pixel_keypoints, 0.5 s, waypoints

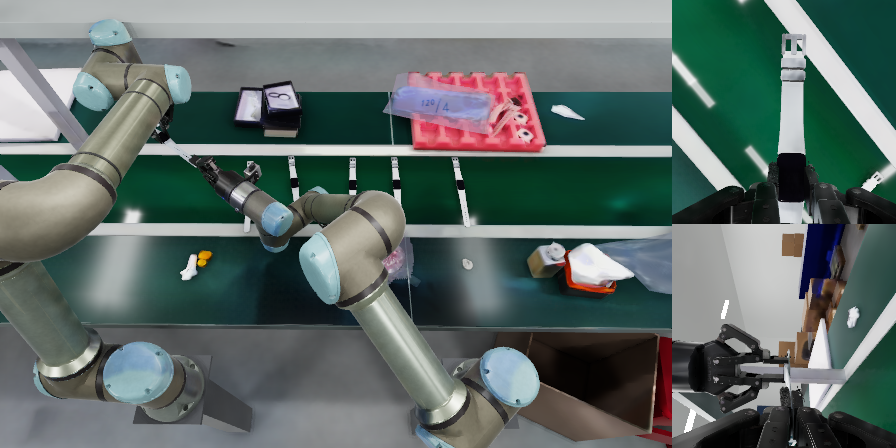R -378 -169 1100, -78 -53 33, 1 51 86, 4. L -483 -245 1134, 1 51 86, 65 -65 38, 23. Camera 1083, -1 -51 -86

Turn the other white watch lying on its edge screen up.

R414456482379409467385432499 L314332524333376517327382526
